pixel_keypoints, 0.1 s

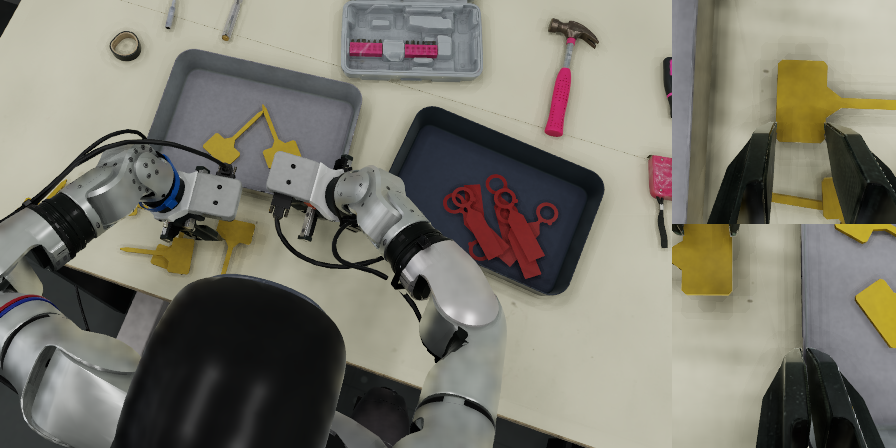R -54 -32 944, -59 1 80, 26 -95 20, 3. L -150 2 936, 45 36 82, -18 93 -31, 28. Camera 925, 0 -31 -95

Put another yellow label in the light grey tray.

R514458500456474500461453500 L317436486379504490384481481
